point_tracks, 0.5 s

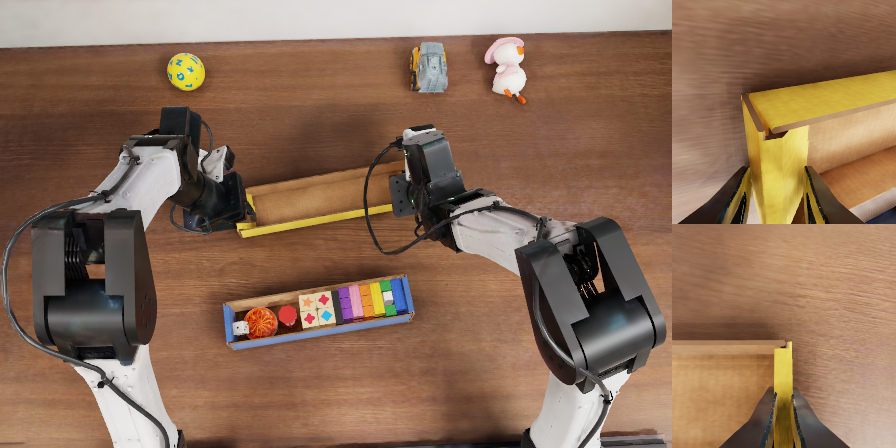R 127 -74 964, -11 -29 95, 98 -18 5, 9. L -152 -8 944, 40 30 86, 90 -31 -31, 31. Camera 896, 0 -37 -93
0: (430.8, 196.9, 0.850)
1: (403.6, 181.2, 0.964)
2: (420.2, 178.1, 0.965)
10: (198.2, 193.7, 0.840)
11: (256.2, 214.0, 0.936)
12: (229.8, 223.9, 0.952)

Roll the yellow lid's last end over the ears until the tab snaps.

0: (429.6, 197.4, 0.850)
1: (404.4, 181.8, 0.964)
2: (416.3, 179.7, 0.965)
10: (222.8, 180.5, 0.826)
11: (258.4, 207.2, 0.938)
12: (227.6, 214.2, 0.939)
